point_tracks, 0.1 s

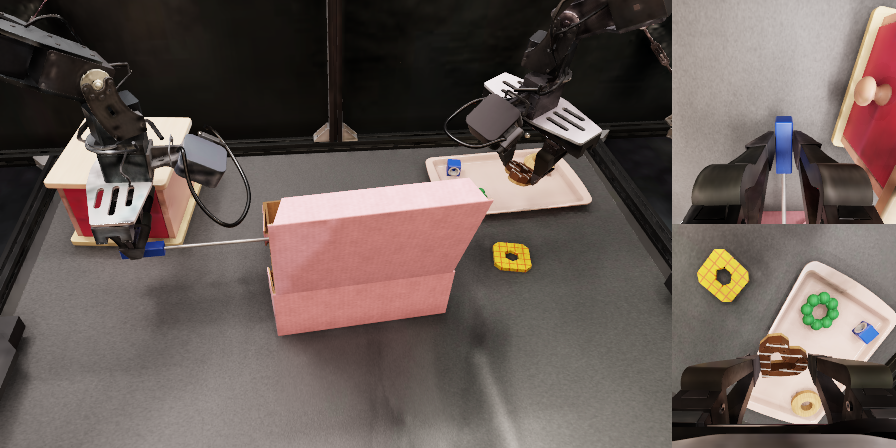R 251 -75 740, 0 67 74, -60 -60 53, 42. L -233 25 644, 0 73 69, -16 -68 72, 14. Camera 530, 0 -73 -69
0: (548.1, 93.1, 0.651)
1: (540.5, 181.2, 0.724)
2: (504.9, 156.3, 0.757)
10: (108.2, 163.6, 0.561)
11: (138.4, 235.7, 0.656)
12: (135.4, 256.1, 0.632)

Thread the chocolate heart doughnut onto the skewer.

0: (538.6, 83.2, 0.635)
1: (504.4, 168.0, 0.714)
2: (494.2, 158.7, 0.725)
10: (108.3, 163.6, 0.561)
11: (137.8, 239.7, 0.651)
12: (136.0, 251.8, 0.637)
